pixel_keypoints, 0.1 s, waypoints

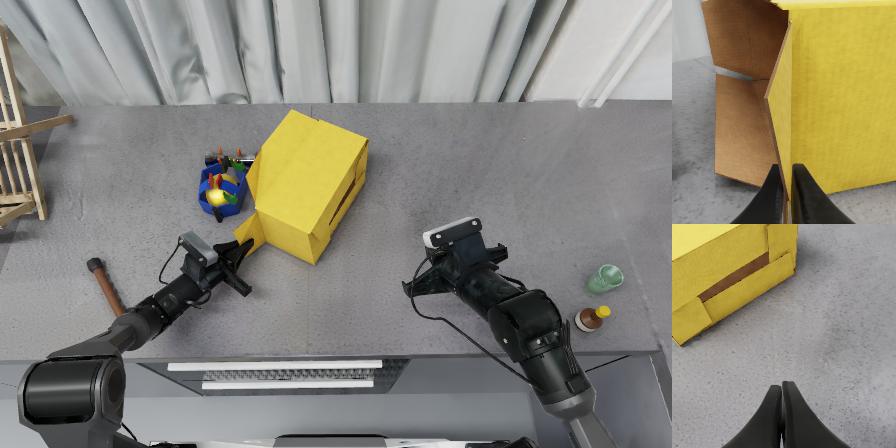R 153 44 716, -28 -30 91, 92 -34 18, 0. L -176 37 886, 64 -56 52, 75 58 -30, 3. Camera 864, 0 -47 -88

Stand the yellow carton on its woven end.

R637588502590544501601538501 L362584496414530497408523494
